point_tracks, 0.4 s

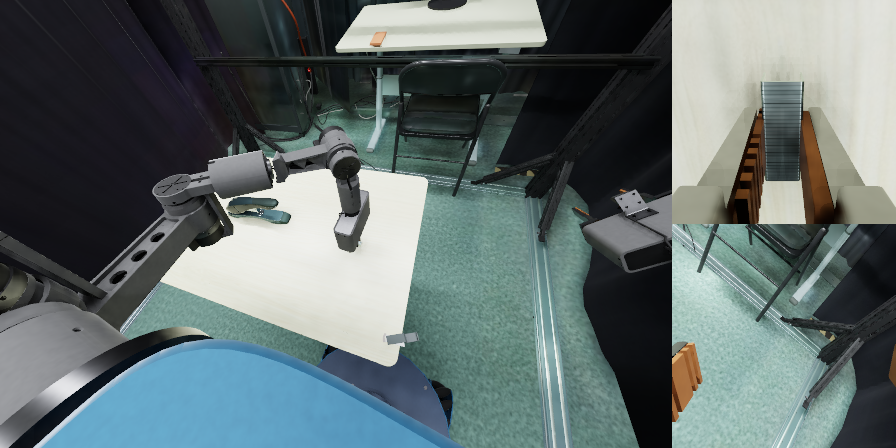R 531 -40 455, 20 -48 86, 77 -46 -44, 68. L 60 50 667, 15 55 82, 38 -80 46, 10. Base. Head 27 60. Camera 624, -15 -54 -83
0: (664.8, 235.1, 0.353)
1: (575.5, 214.6, 0.475)
2: (632.2, 192.4, 0.436)
10: (353.0, 217.8, 0.568)
11: (358.3, 237.0, 0.674)
12: (354.8, 245.7, 0.660)
base: (0.000, 0.000, 0.000)
head: (0.469, 1.047)

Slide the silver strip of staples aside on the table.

0: (664.7, 235.1, 0.353)
1: (575.4, 214.6, 0.475)
2: (632.0, 192.5, 0.436)
10: (345.5, 221.7, 0.566)
11: (352.6, 242.4, 0.668)
12: (347.7, 246.9, 0.662)
head: (0.468, 1.046)
